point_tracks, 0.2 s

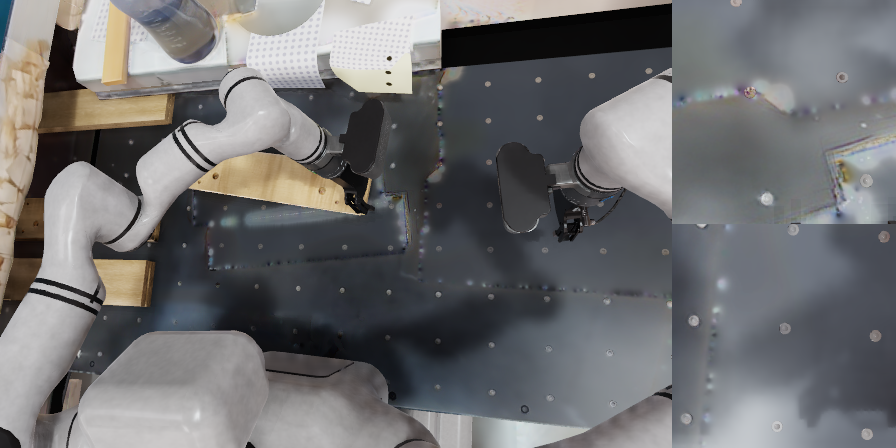R 327 -20 637, 26 19 95, -5 -98 21, 62. L 62 -62 765, 47 21 86, -20 97 -13, 62. Camera 751, -26 -19 -95
0: (580.1, 188.0, 0.524)
1: (562.0, 237.4, 0.628)
2: (553.0, 183.7, 0.646)
10: (339.7, 166.8, 0.663)
11: (366.7, 211.3, 0.760)
12: (375.3, 166.9, 0.771)

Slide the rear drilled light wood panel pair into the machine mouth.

0: (580.1, 188.0, 0.523)
1: (562.1, 237.4, 0.628)
2: (553.0, 183.6, 0.646)
10: (318.1, 165.5, 0.673)
11: (344.5, 209.7, 0.773)
12: (354.1, 166.3, 0.784)
